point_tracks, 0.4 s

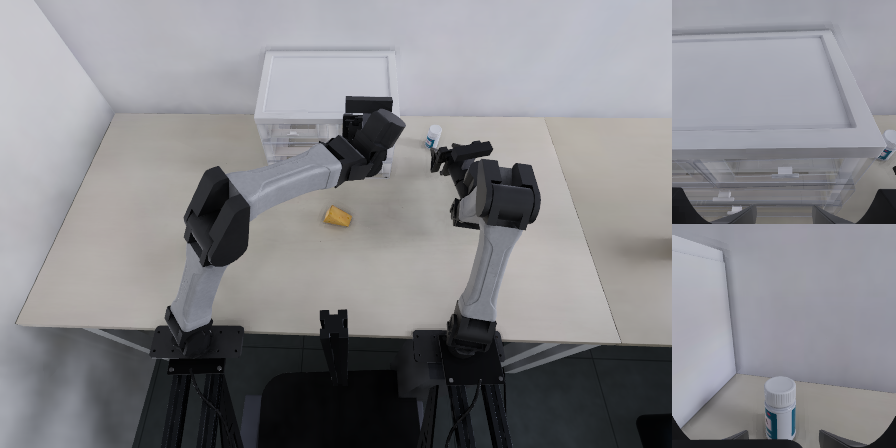R 305 -213 1051, -21 -88 43, 98 -19 9, 62. L 65 -190 880, 3 -58 81, 100 3 -2, 48. Camera 876, -2 -48 -87
0: (458.0, 184.3, 0.999)
1: (429.4, 151.8, 1.048)
2: (456.7, 146.9, 1.055)
10: (364.9, 167.6, 0.782)
11: (377.5, 144.8, 0.879)
12: (348.8, 144.1, 0.880)

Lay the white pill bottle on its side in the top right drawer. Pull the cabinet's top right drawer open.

0: (451.2, 174.2, 1.029)
1: (423.8, 143.2, 1.078)
2: (450.3, 138.5, 1.085)
10: (365.5, 162.1, 0.803)
11: (377.7, 140.4, 0.900)
12: (349.7, 139.8, 0.901)
